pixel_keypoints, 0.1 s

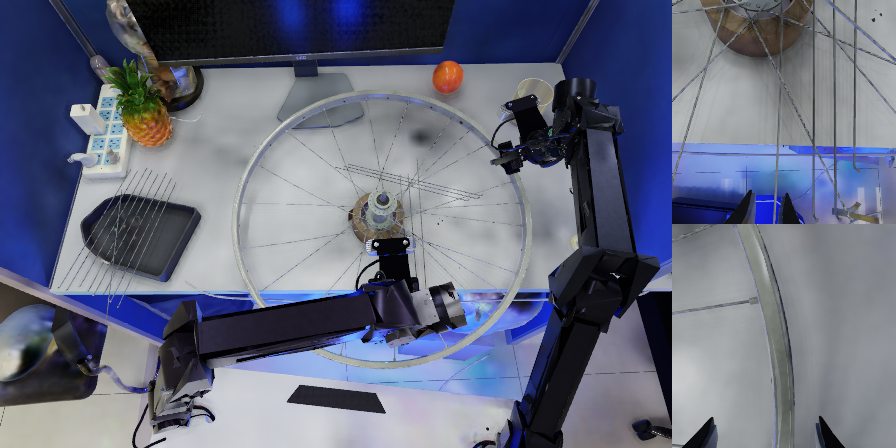R 357 -135 897, -14 3 99, 94 -32 14, 43. L 102 109 783, 9 -15 99, 99 -8 -10, 11. Camera 886, -2 -41 -91

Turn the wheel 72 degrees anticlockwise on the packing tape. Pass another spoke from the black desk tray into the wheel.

R712389487662415490693401489 L546626497554590497538592497
